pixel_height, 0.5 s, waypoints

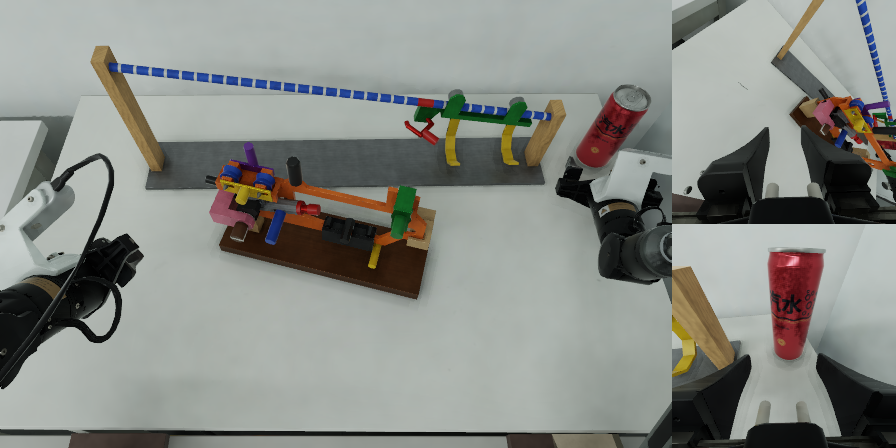R 413 657 477, 22 36 91, 97 -2 -22, 80. L -266 530 253, 10 74 67, 77 -48 42, 37. Camera 705, -1 87 50, 100 1 0

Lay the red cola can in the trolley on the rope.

R610160071509504500501 L118265174500500500501
